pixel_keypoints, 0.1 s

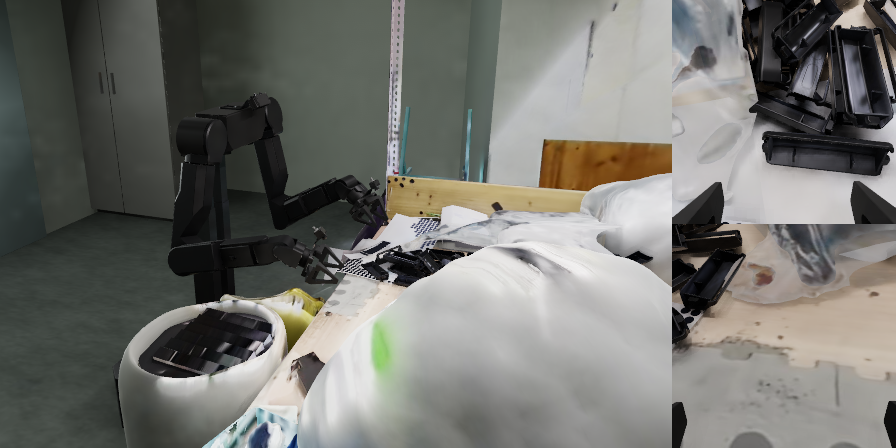R 2 138 1724, 91 42 0, -16 34 -93, 99. L 145 -9 2002, 65 72 -24, -62 32 -71, 64. Camera 795, 0 -94 -34

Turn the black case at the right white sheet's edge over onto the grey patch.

R463544491503556494498582493 L522460485533509484551496485
